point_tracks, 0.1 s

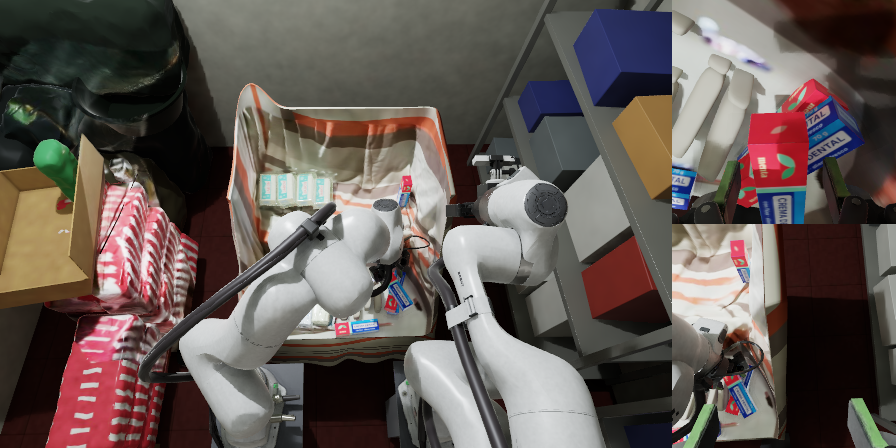R 326 -32 972, 0 -1 100, 100 -2 0, 91. L 184 182 1357, 14 69 71, 87 -42 24, 63. Camera 1240, 1 -48 -88
0: (491.7, 209.3, 0.852)
1: (449.2, 211.3, 0.972)
2: (495.3, 210.2, 0.972)
10: (389.4, 255.7, 1.272)
11: (401.4, 273.0, 1.367)
12: (380.6, 284.3, 1.347)

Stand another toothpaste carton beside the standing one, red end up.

10: (389.9, 257.5, 1.277)
11: (400.6, 274.3, 1.374)
12: (380.1, 285.4, 1.353)
